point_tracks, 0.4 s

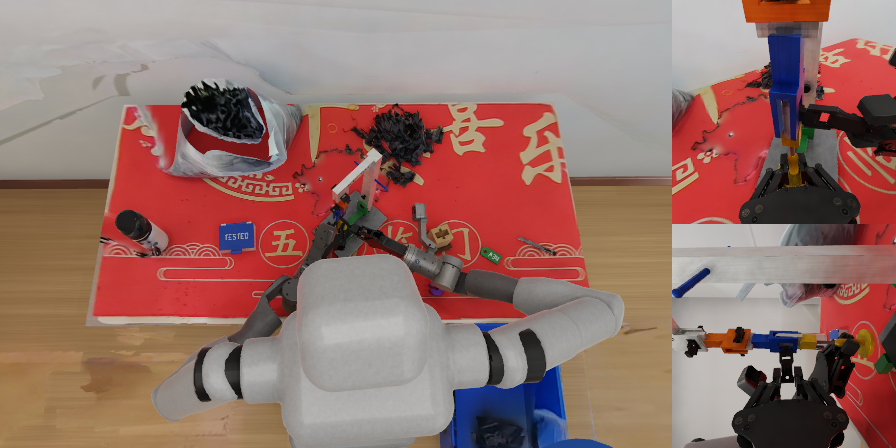R 46 12 1070, -90 -43 6, -5 24 97, 17. L 11 0 1162, 44 -68 58, 88 44 -15, 12. Camera 1200, 0 -32 -95
0: (397.9, 249.7, 1.063)
1: (355.1, 227.2, 1.052)
2: (353.7, 230.6, 1.088)
10: (319.3, 256.1, 1.092)
11: (345.1, 226.6, 1.159)
12: (334.8, 221.4, 1.164)

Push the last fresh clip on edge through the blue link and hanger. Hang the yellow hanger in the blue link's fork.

0: (398.3, 247.9, 1.064)
1: (355.2, 226.3, 1.062)
2: (354.5, 228.2, 1.081)
10: (319.3, 256.1, 1.093)
11: (343.1, 225.7, 1.161)
12: (336.7, 222.4, 1.164)
